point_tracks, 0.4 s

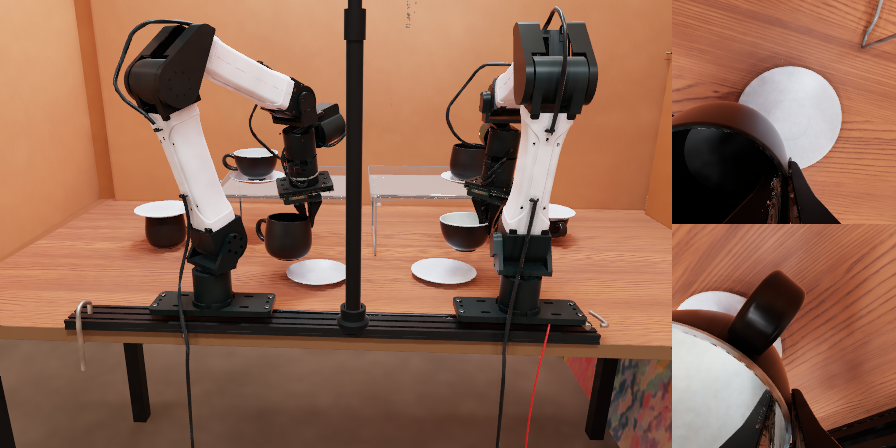R 297 7 1052, -8 94 33, 78 27 -57, 7. L -54 -6 1062, 7 85 53, 98 -17 13, 7. Camera 443, 0 -95 -31
0: (499.4, 167.6, 1.013)
1: (481.6, 225.7, 1.060)
2: (494.7, 229.5, 1.045)
10: (302.2, 166.1, 0.999)
11: (315.4, 220.0, 1.064)
12: (302.0, 222.3, 1.060)

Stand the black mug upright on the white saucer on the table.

0: (485.8, 178.4, 1.018)
1: (467.8, 235.3, 1.066)
2: (477.5, 238.3, 1.056)
10: (326.1, 168.4, 1.004)
11: (338.5, 220.4, 1.072)
12: (328.6, 221.8, 1.072)
